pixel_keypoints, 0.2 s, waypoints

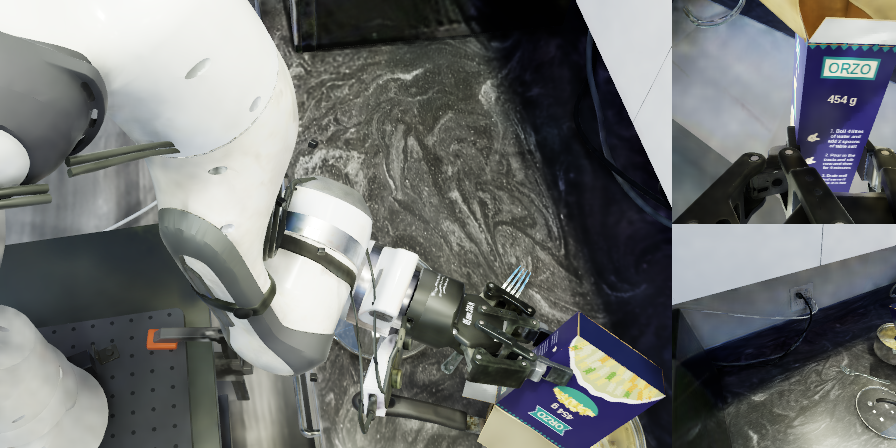R 227 138 778, 93 37 -8, 27 -50 82, 40. Camera 943, 0 -53 -85

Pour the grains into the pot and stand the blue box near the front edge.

R617626489728699521725682481
